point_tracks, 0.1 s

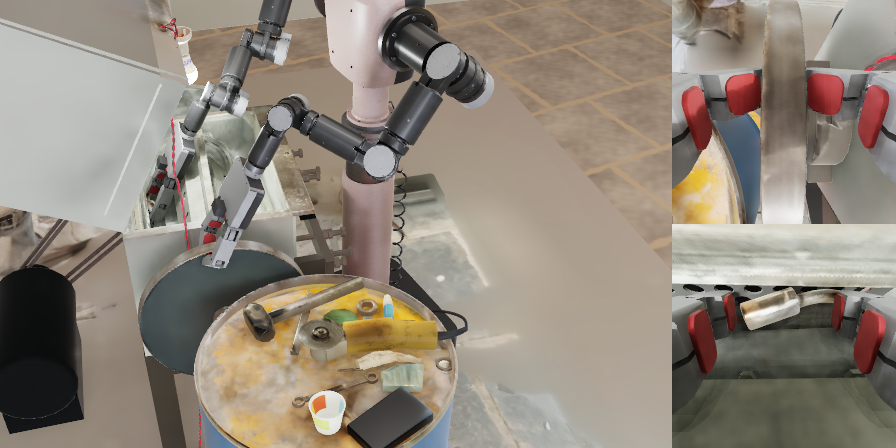R -549 -61 2523, -47 73 50, -21 -64 74, 106. L -313 85 2010, -46 77 44, -25 -59 77, 12. Base. Head -10 60. Camera 1378, 0 -79 -61
0: (168.7, 173.6, 2.463)
1: (155.2, 217.1, 2.476)
2: (153.0, 191.0, 2.569)
10: (226.0, 221.2, 1.957)
11: (204.9, 255.4, 2.022)
12: (206.6, 263.6, 1.998)
base: (0.000, 0.000, 0.000)
head: (-0.173, 1.047)

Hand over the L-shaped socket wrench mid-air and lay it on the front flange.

0: (168.8, 173.5, 2.463)
1: (155.4, 216.9, 2.477)
2: (153.2, 190.8, 2.570)
10: (226.0, 221.1, 1.957)
11: (205.0, 255.4, 2.022)
12: (206.6, 263.4, 1.999)
head: (-0.172, 1.047)
